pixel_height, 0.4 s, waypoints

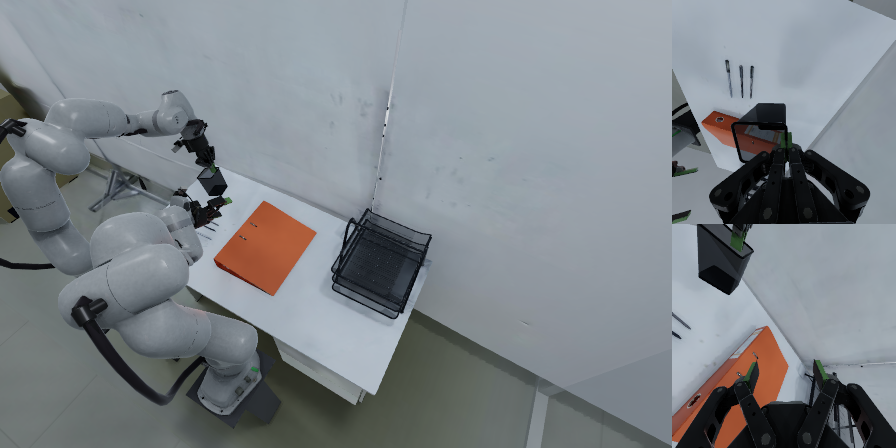R -417 983 796, 50 46 74, 61 -79 8, 87. L -536 1044 1055, 23 95 -21, 18 17 97, 3. Camera 1238, 0 81 59, 100 0 0

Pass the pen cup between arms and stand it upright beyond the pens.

R225207256500500500501 L207164142518499528497
